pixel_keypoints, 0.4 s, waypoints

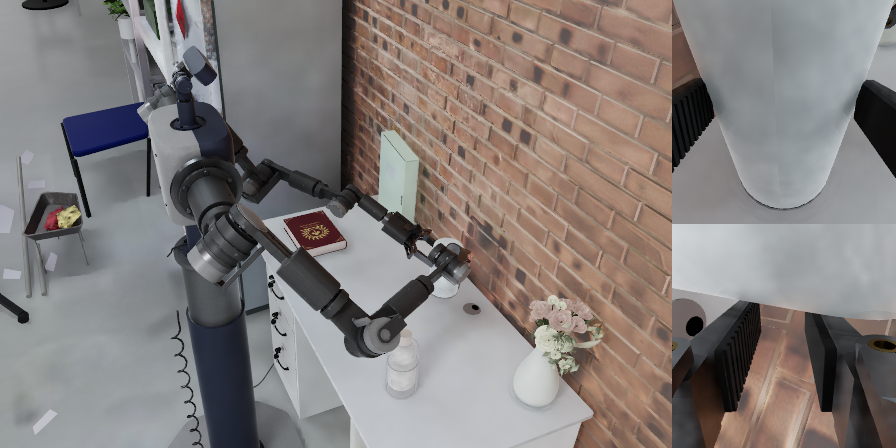R 387 125 1926, 39 15 91, 37 -93 -1, 24. L 315 105 1963, 78 61 -13, -50 49 -72, 73. Camera 1366, 0 -83 -56

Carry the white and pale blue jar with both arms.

R626539527631553526635537525 L579501525606544530613527519
